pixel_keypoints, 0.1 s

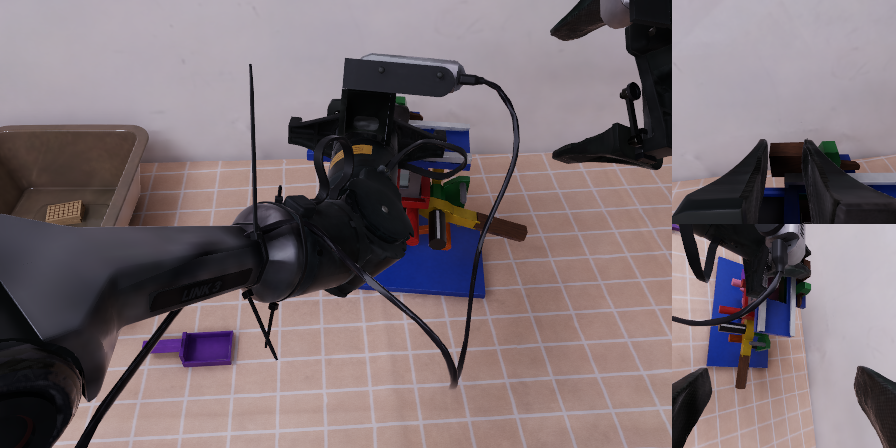R 191 -110 453, -48 14 87, 6 -98 19, 100. L 35 -124 573, 10 -59 80, 99 10 -5, 24. Camera 543, -3 -68 -73

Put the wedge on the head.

R879206524737369527739236512 L527409500550323501517319500
